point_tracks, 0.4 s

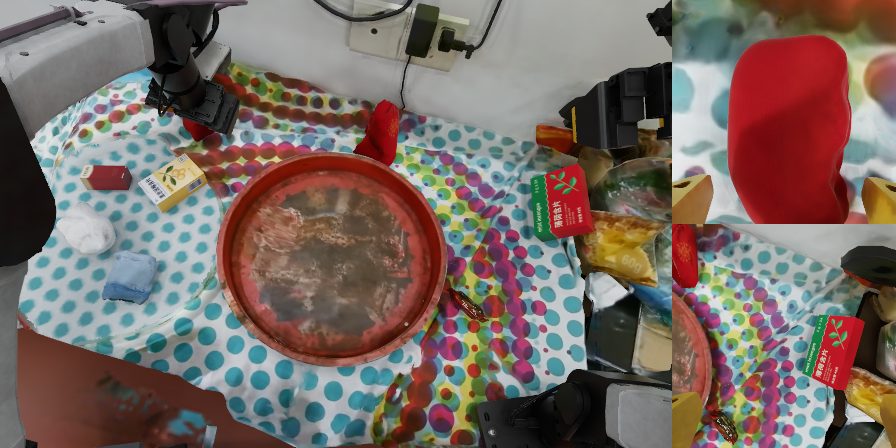R 306 -106 409, -12 -3 99, 99 -9 11, 93. L -228 -184 655, -13 11 99, 94 34 8, 73. Camera 563, 6 -44 -90
0: (768.6, 86.4, 0.290)
1: (579.7, 126.0, 0.403)
2: (677.5, 119.3, 0.416)
10: (180.4, 79.8, 0.537)
11: (226.3, 123.6, 0.659)
12: (172.2, 103.6, 0.651)

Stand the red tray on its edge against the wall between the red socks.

0: (768.5, 86.5, 0.290)
1: (579.5, 126.0, 0.403)
2: (677.6, 119.4, 0.416)
10: (186.1, 57.0, 0.439)
11: (247.2, 129.4, 0.542)
12: (209.6, 106.1, 0.563)
